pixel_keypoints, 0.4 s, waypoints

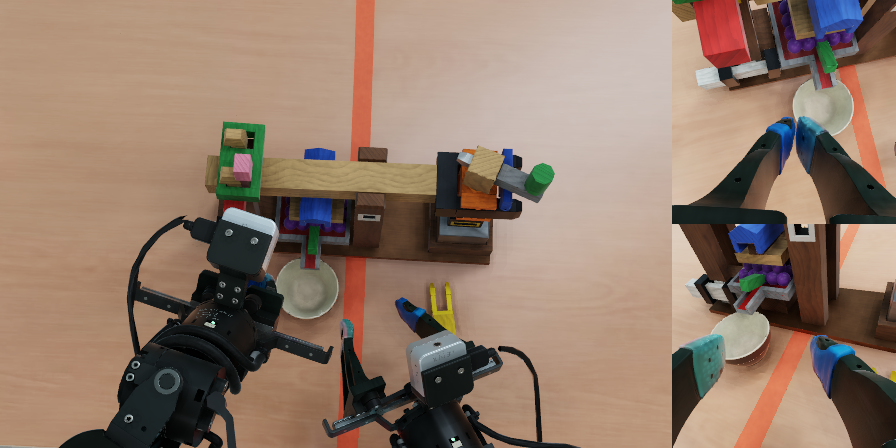R 36 87 848, -42 -77 49, 90 -30 31, 49. L -67 53 826, 22 -33 92, 95 30 -12, 0. Camera 914, 0 -29 -96

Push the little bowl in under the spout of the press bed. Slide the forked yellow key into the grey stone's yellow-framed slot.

R623866497545704523623683510 L381755552452655535433639535
